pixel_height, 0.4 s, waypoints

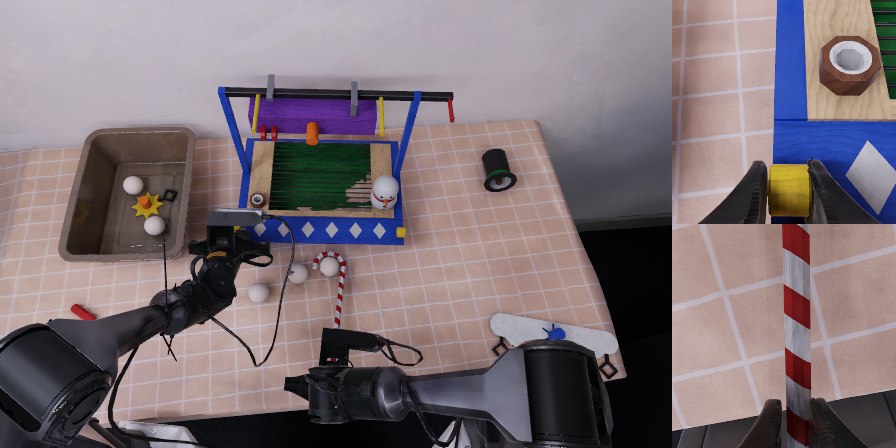R 5 796 70, -1 100 10, 99 2 -11, 9. L -178 775 356, 1 64 77, 100 0 -1, 16. Camera 856, 2 90 43, 100 -2 0

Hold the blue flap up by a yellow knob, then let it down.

R328396059499501498491 L237230081500501501496
